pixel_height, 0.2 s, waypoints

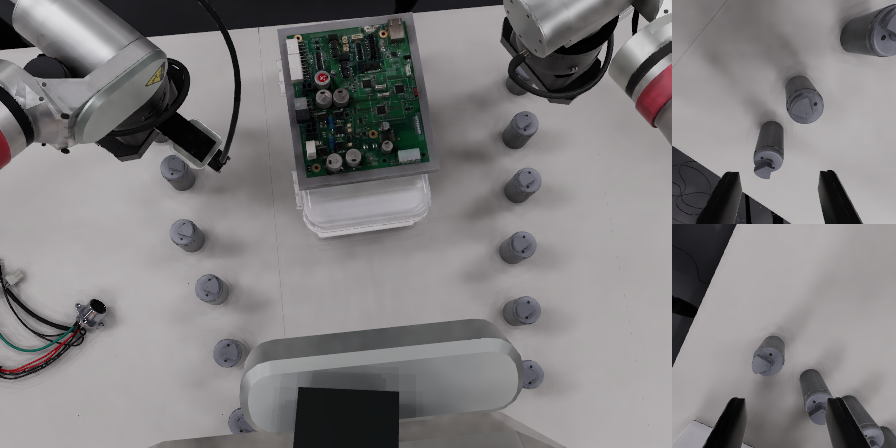R 244 824 341, 13 99 10, 59 1 -81, 54. L -223 829 277, -6 100 4, -55 0 -83, 54. Camera 944, 0 98 18, 100 0 0

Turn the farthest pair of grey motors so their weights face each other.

R541070118500500499501 L148121115500500500501
